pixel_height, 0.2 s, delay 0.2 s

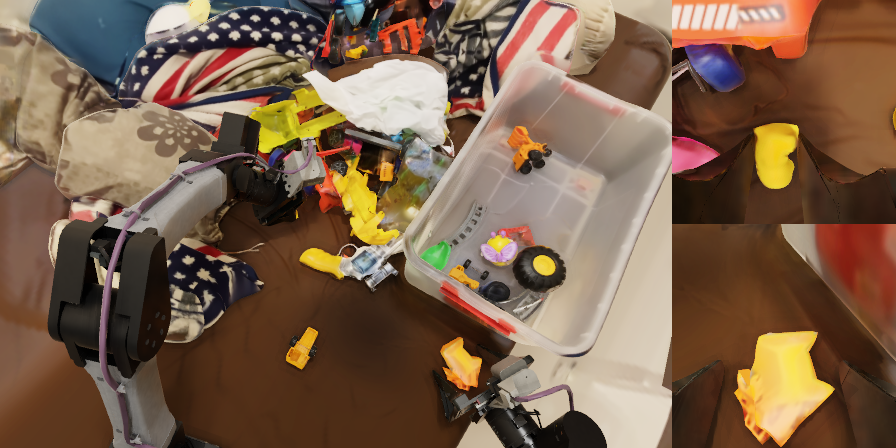R 201 753 72, -45 25 86, 89 3 46, 87. L -95 754 356, 61 78 17, 29 -2 -96, 31. Camera 770, -1 92 40, 100 1 0

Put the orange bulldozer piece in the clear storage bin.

R461363017500501499472 L290209017500500500490
